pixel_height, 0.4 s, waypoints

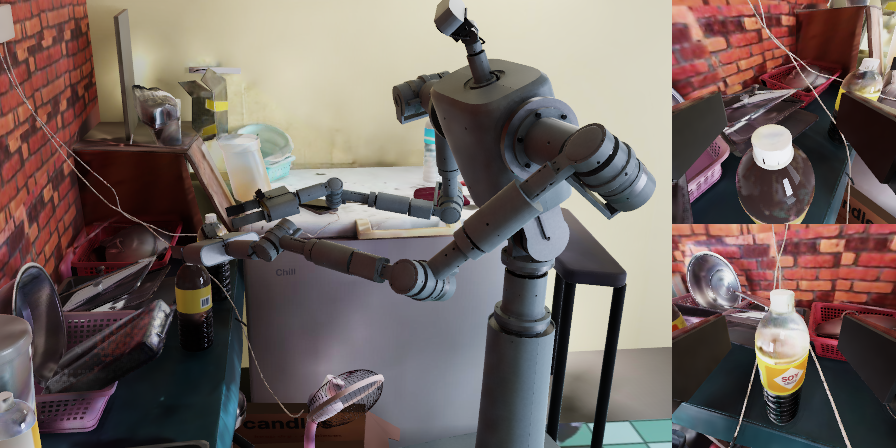R -289 685 1938, -93 21 -31, -31 0 95, 88. L -349 657 1640, -65 26 71, 74 0 68, 88. Base. Head -29 49. Camera 930, 0 34 94, 100 0 0

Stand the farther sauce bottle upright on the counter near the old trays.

R234217245500500500499 L196244285500500500500 B500500500 E500500
